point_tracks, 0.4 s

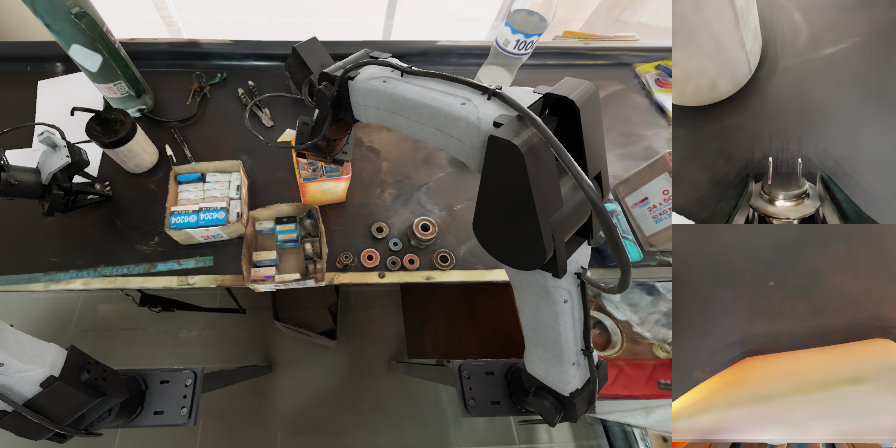R -42 -135 599, -27 18 95, 96 14 25, 42. L -481 -69 603, 51 2 86, 54 77 -34, 32. Camera 548, 2 -41 -91
0: (330.1, 129.4, 0.485)
1: (300.3, 154.7, 0.591)
2: (329.9, 160.6, 0.606)
10: (16.4, 182.0, 0.500)
11: (104.6, 199.7, 0.594)
12: (97.7, 181.0, 0.612)

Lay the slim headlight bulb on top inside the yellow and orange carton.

0: (339.2, 110.2, 0.433)
1: (306.2, 142.7, 0.540)
2: (338.5, 147.7, 0.555)
10: (-15.1, 164.4, 0.446)
11: (86.9, 187.8, 0.539)
12: (81.4, 169.0, 0.556)
